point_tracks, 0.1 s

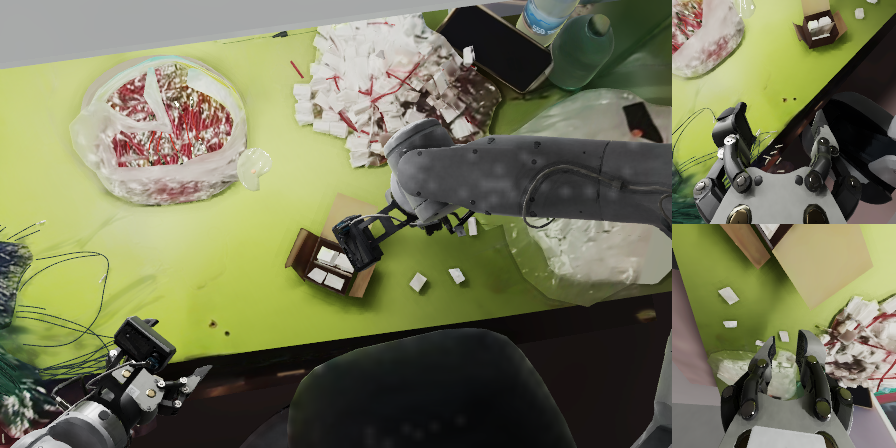R 108 -22 1225, 0 17 99, -50 -85 15, 28. L -210 166 1165, 46 -51 73, 80 59 -9, 82. Camera 1277, 0 -16 -99
0: (421.2, 190.9, 1.107)
1: (422.1, 223.1, 1.222)
2: (404.4, 193.8, 1.229)
10: (120.4, 408.7, 1.077)
11: (208.4, 372.4, 1.160)
12: (147.9, 325.7, 1.170)

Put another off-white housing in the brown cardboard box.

0: (451.2, 180.6, 1.129)
1: (451.5, 210.3, 1.244)
2: (429.3, 185.6, 1.250)
10: (120.4, 408.7, 1.077)
11: (208.3, 372.3, 1.160)
12: (147.9, 325.7, 1.170)
